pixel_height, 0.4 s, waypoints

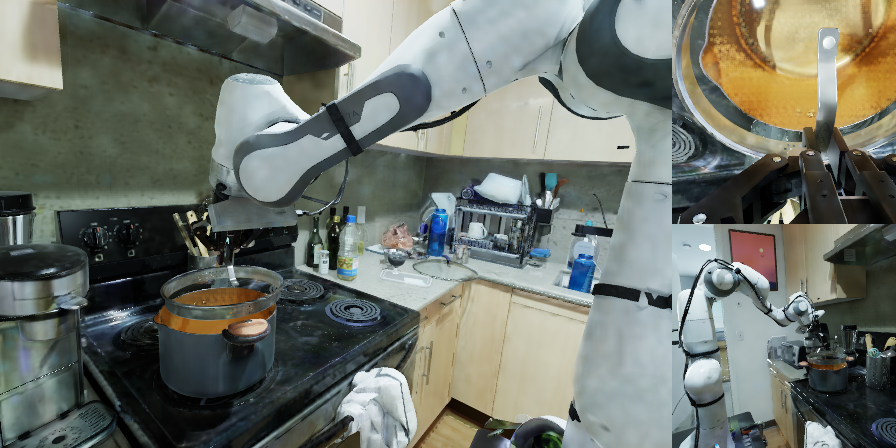R -207 191 637, -24 89 39, -83 2 -56, 13. Camera 426, 1 17 99, 100 -6 0

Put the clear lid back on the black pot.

R223263223500499503487
